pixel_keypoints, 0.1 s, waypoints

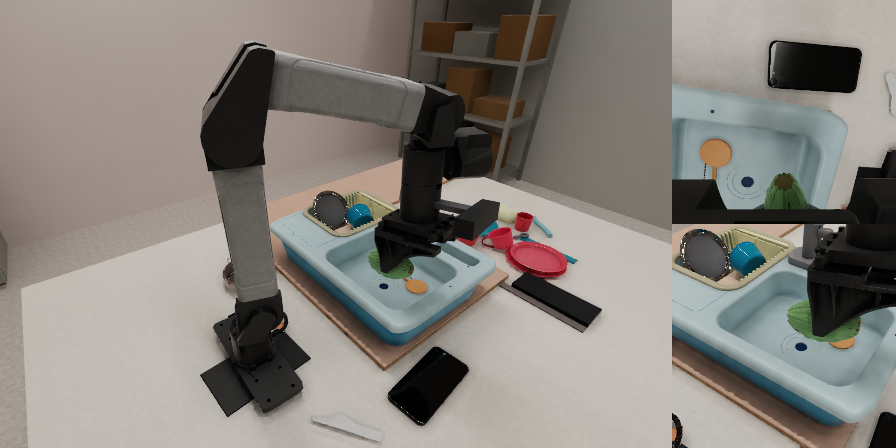R 91 61 604, 2 92 39, -65 31 -69, 33. Camera 508, 0 -86 -51

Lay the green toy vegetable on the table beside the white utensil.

R531473438535580417519594425
